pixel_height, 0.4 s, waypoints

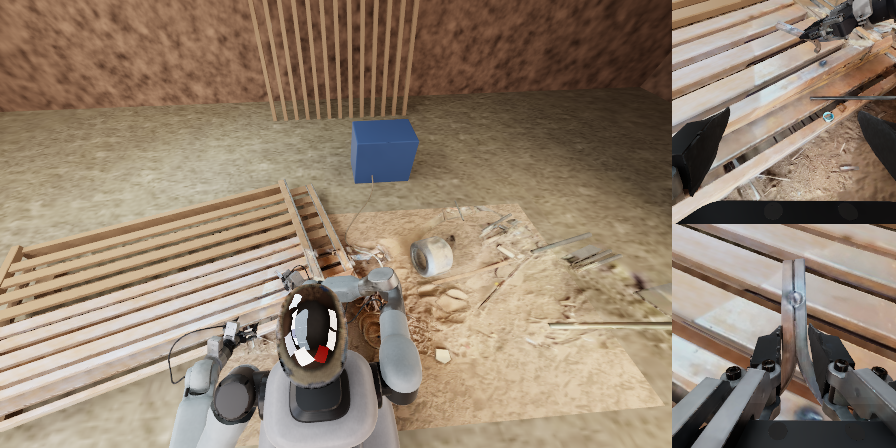R -290 1255 640, -58 62 52, 67 0 74, 20. L -390 1126 375, 17 58 80, 98 0 -21, 92. Camera 1562, 0 77 63, 100 1 0

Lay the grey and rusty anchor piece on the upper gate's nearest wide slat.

R278281285500489501480
